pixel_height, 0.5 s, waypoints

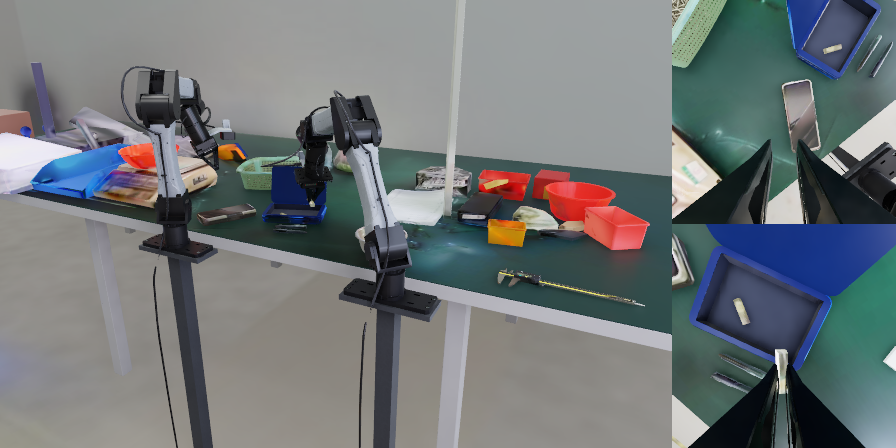R -79 475 1472, -12 94 32, 95 2 31, 11. L -381 394 1564, 34 93 13, 38 -1 -92, 28. Camera 559, 0 36 93, 100 1 0

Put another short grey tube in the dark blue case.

R295198069507462502489 L215165164500500500499
